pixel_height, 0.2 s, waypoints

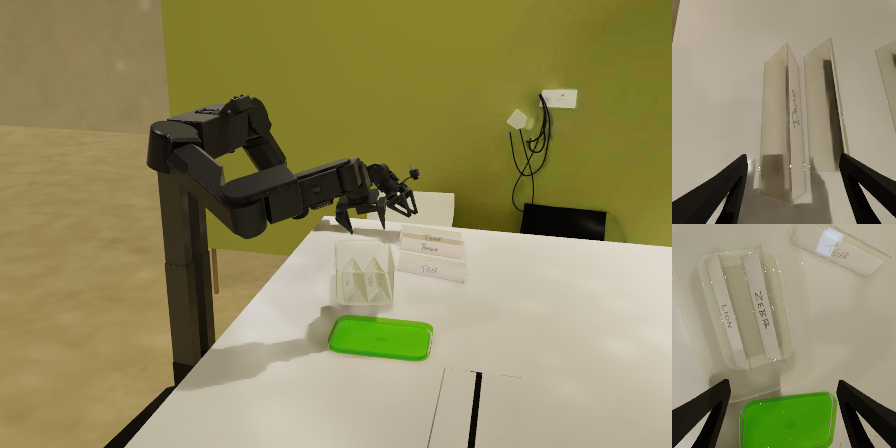R 80 605 1637, 28 94 21, 95 -25 -18, 83. L 244 715 2071, 61 68 -40, -38 -19 -91, 72. Camera 807, 0 34 94, 100 0 0

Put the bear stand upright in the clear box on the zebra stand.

R367227202500500500501 L410220064500501501501
